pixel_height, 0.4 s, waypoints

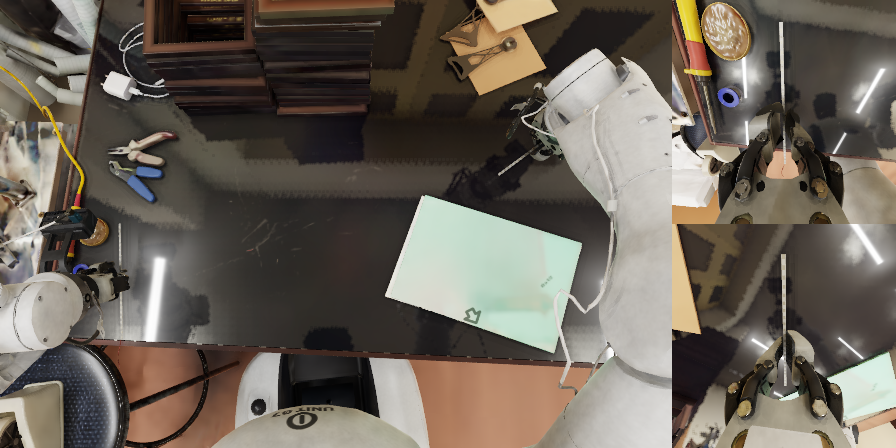R 381 730 296, 22 96 16, 59 0 -81, 3. L -372 727 49, -3 97 26, 99 0 11, 3. Camera 775, 0 98 19, 100 0 0

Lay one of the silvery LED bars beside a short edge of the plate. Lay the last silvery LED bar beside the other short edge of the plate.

R554189045500479501497 L210264046499518497497
